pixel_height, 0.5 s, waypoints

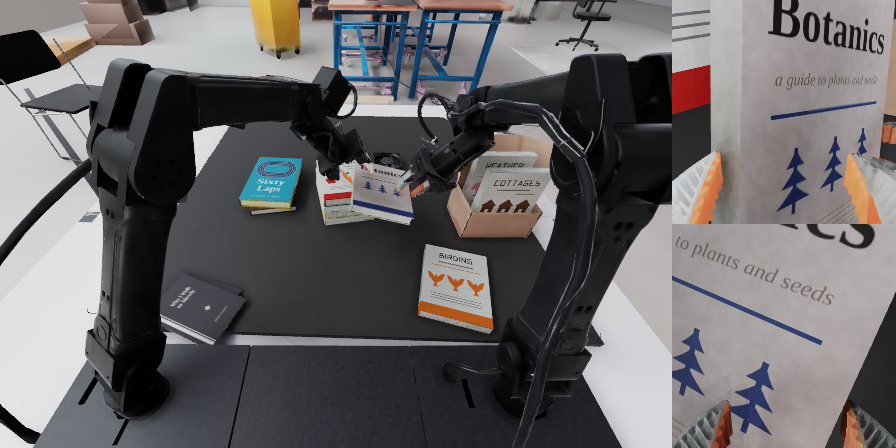R 165 401 523, -58 80 15, 81 54 23, 42. L 54 372 546, 57 78 25, 81 -58 -3, 48. Camera 539, 0 70 72, 100 0 0

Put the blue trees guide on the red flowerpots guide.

R379161169514494504499 L345167164493505496499
